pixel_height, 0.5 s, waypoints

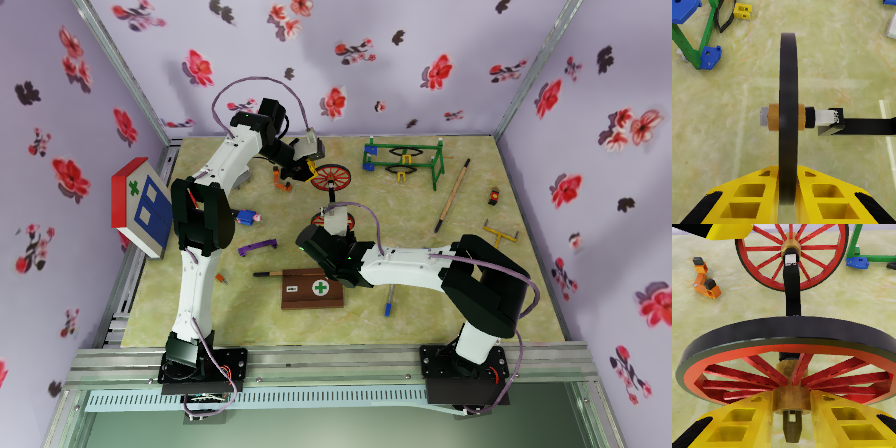R -9 736 418, -6 54 84, 100 2 7, 21. L -63 711 579, 70 72 3, 4 0 -100, 8. Camera 847, 0 86 50, 100 0 0

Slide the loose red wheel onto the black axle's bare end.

R333226113501500501498 L314173135499500499492
